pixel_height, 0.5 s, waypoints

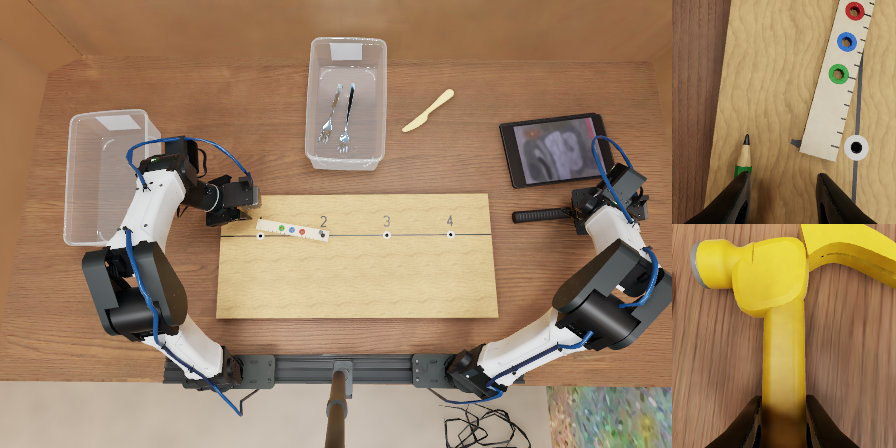R 588 903 216, 48 85 20, 11 17 -98, 23. L -222 855 209, 50 86 -3, 8 -9 -99, 35. Camera 919, -2 98 20, 100 2 0

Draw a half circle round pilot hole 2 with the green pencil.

R593208066500493501477 L236202074516499472499
